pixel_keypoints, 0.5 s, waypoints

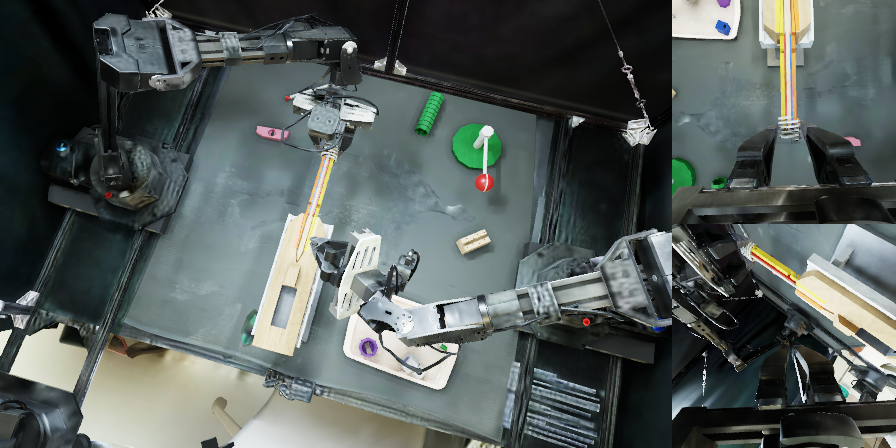R -32 31 715, -58 -51 64, -23 85 47, 0. L -12 -147 877, -14 70 70, -97 -24 5, 33. Camera 936, 0 -25 -97

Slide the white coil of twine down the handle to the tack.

R499629481465568514461584505 L502311500490390499498393501
